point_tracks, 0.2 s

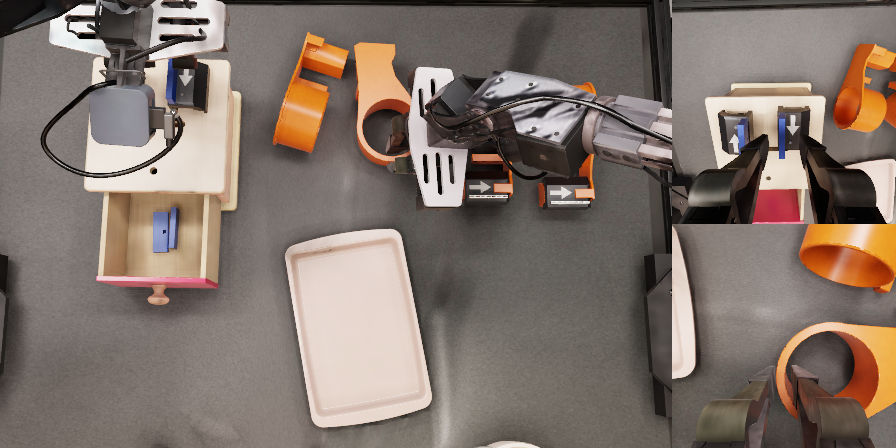R 69 -79 813, -31 13 94, -5 -99 12, 12. L -169 -164 689, -1 15 99, 100 3 0, 27. Camera 833, 2 -16 -99
0: (441.0, 131.1, 0.700)
1: (395.6, 170.3, 0.811)
2: (394.1, 144.1, 0.815)
10: (133.0, 4.2, 0.571)
11: (190.8, 60.8, 0.689)
12: (143.4, 59.5, 0.689)

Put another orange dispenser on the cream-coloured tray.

0: (443.5, 134.7, 0.699)
1: (400.0, 170.5, 0.811)
2: (398.8, 153.9, 0.814)
10: (133.0, 4.0, 0.570)
11: (191.3, 60.7, 0.689)
12: (142.9, 59.3, 0.689)
